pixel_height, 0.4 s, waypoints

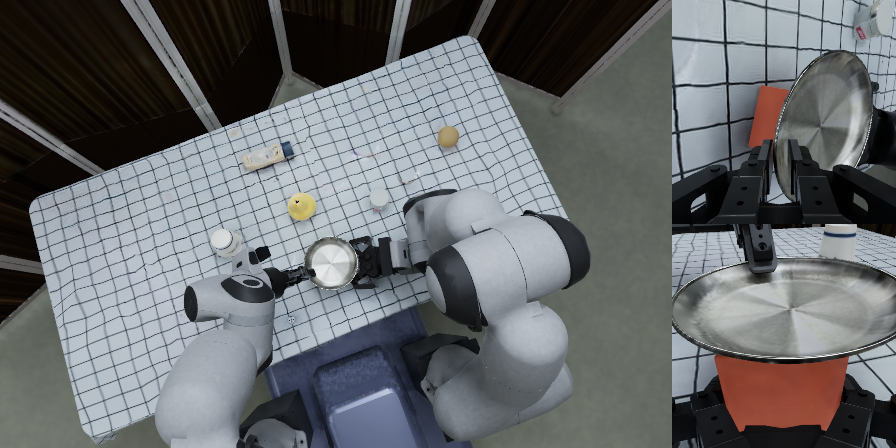R 14 1175 141, -92 38 -9, -10 -1 99, 63. L -72 1111 112, 64 73 24, 68 -68 27, 12. Camera 1199, 0 98 21, 100 0 0

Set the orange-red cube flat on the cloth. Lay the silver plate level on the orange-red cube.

R341266024500500500482 L307275091500500500499
